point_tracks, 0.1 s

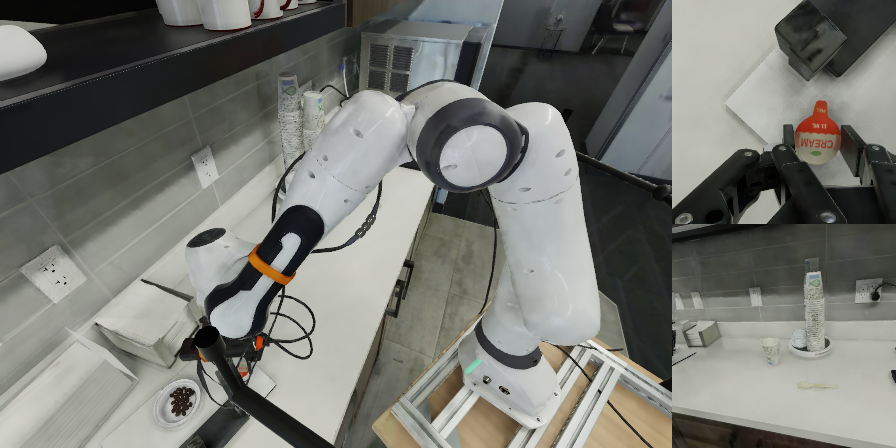R -215 327 705, 5 89 45, -100 8 -5, 35. Camera 758, 0 -74 -67
0: (230.6, 329.4, 0.651)
1: (253.5, 367.3, 0.706)
2: (229.0, 369.8, 0.704)

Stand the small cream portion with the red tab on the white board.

0: (230.2, 330.3, 0.652)
1: (252.1, 367.9, 0.709)
2: (227.6, 370.1, 0.706)
